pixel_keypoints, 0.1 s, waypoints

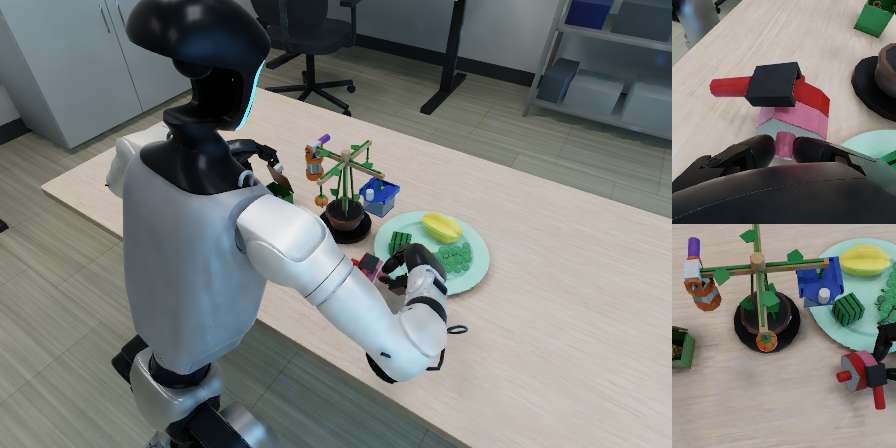R 96 101 829, -74 26 63, 27 -74 62, 12, tips -32 76 131, -33 94 124, -59 42 53. L -169 -101 996, 65 76 -8, 65 -51 56, 89, tips 32 32 117, 34 133 122, 54 44 49. Camera 694, 0 -73 -68

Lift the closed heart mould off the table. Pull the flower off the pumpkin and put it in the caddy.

R604559500549584504551572495t500500500i500500500 L388380489440419491402455487t500501500i500499500
